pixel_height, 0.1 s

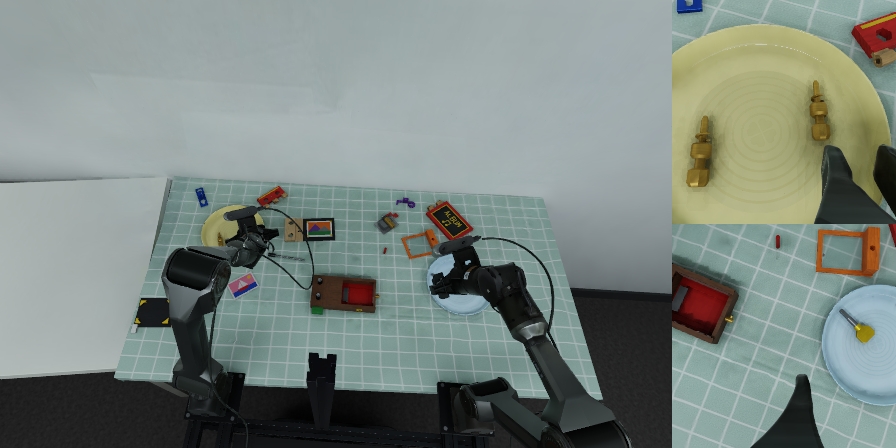R 279 816 364, -10 90 43, 95 -4 31, 58. L -214 982 579, -16 73 67, 97 -2 25, 25. Camera 1025, 2 85 53, 100 -3 0

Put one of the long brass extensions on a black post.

R449278209500500500501 L249231046502496503499
